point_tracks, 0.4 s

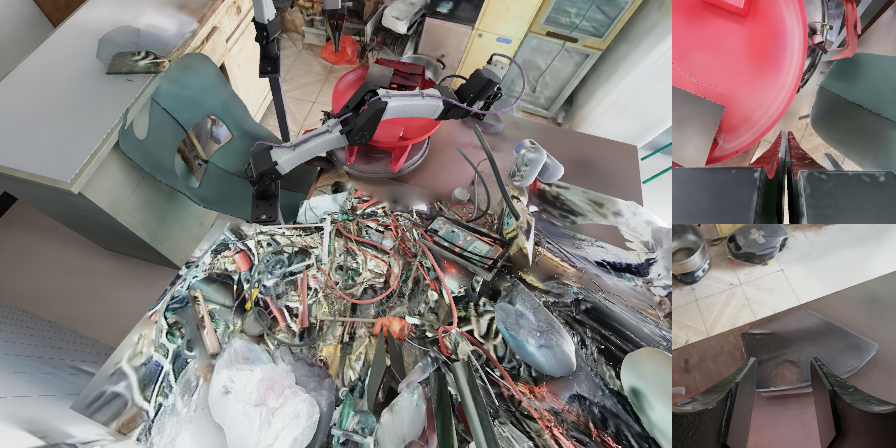R 453 -382 1008, 62 -47 63, 75 58 -30, 44. L 2 -506 907, 9 96 25, -100 9 -1, 0. Camera 810, 0 -45 -89
0: (464.8, 113.3, 0.933)
1: (469.6, 99.0, 1.018)
2: (487.4, 108.4, 0.999)
10: (333.1, -0.9, 0.877)
11: (333.3, 47.3, 0.907)
12: (340.3, 46.7, 0.907)

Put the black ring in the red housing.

0: (462.6, 120.3, 0.958)
1: (467.6, 106.2, 1.044)
2: (484.6, 116.0, 1.026)
10: (327.7, -23.3, 0.909)
11: (340.8, 21.3, 0.935)
12: (346.9, 18.7, 0.936)
